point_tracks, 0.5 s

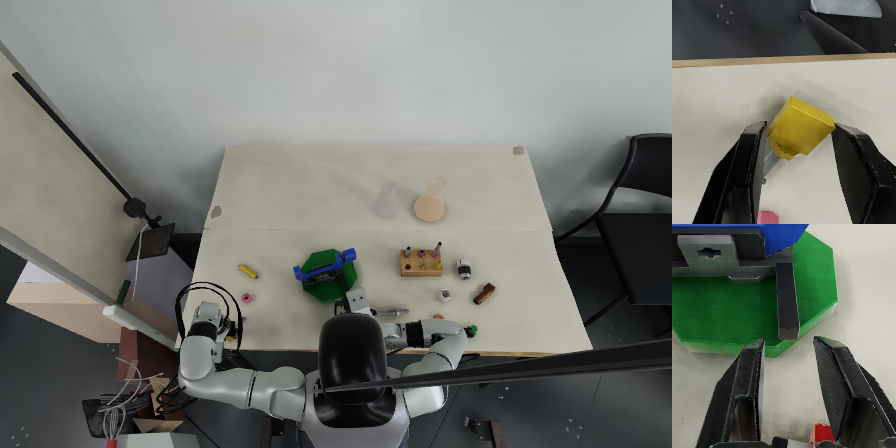R 43 214 1048, -26 -43 86, 95 -28 15, 27. L -306 316 1033, 0 48 88, -100 -7 4, 36. Camera 1053, -3 -53 -85
0: (364.3, 325.6, 0.944)
1: (343.1, 300.2, 1.045)
2: (358.5, 295.2, 1.052)
10: (216.6, 324.7, 0.928)
11: (219.3, 333.8, 1.034)
12: (238.6, 335.5, 1.032)

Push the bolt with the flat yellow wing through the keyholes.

0: (364.2, 325.6, 0.944)
1: (342.9, 300.3, 1.044)
2: (358.6, 295.2, 1.051)
10: (217.3, 324.6, 0.929)
11: (225.6, 335.8, 1.032)
12: (232.7, 334.7, 1.034)
